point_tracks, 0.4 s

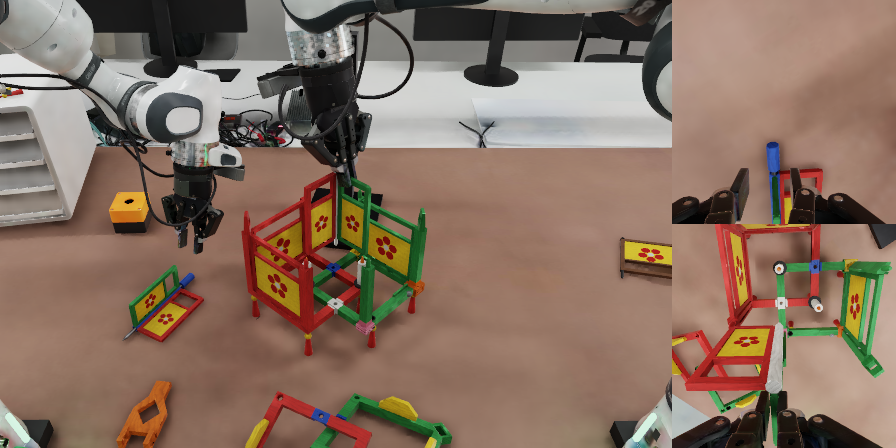R 18 -72 884, 19 89 41, 69 -42 59, 7. L -296 42 1185, -13 92 38, 89 27 -36, 34. Camera 817, 1 -81 -59
0: (332.9, 98.6, 0.834)
1: (341.8, 179.7, 0.876)
2: (354.1, 173.0, 0.892)
10: (192.4, 189.3, 1.140)
11: (201.2, 248.5, 1.176)
12: (179.9, 241.0, 1.195)

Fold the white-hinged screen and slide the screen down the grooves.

0: (332.7, 109.6, 0.845)
1: (343.3, 188.3, 0.888)
2: (352.2, 183.4, 0.900)
10: (192.4, 189.3, 1.140)
11: (201.3, 248.6, 1.176)
12: (179.9, 241.0, 1.195)
